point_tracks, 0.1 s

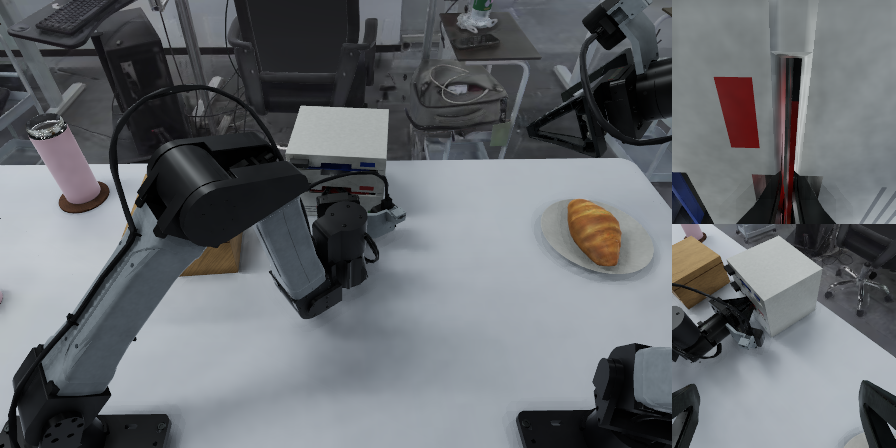R 259 -132 511, -62 1 78, 66 -53 53, 97. L -3 -59 764, -10 -70 71, 3 71 71, 8. Camera 563, -2 -70 -71
0: (686.2, 85.1, 0.418)
1: (537.2, 132.1, 0.480)
2: (576.2, 92.7, 0.542)
10: (342.0, 240.0, 0.679)
11: (334.6, 196.1, 0.774)
12: (334.0, 183.9, 0.754)

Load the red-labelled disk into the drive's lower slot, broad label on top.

0: (686.1, 85.1, 0.418)
1: (537.1, 132.2, 0.480)
2: (576.0, 92.8, 0.542)
10: (341.1, 243.0, 0.677)
11: (333.0, 200.5, 0.775)
12: (332.4, 184.5, 0.749)
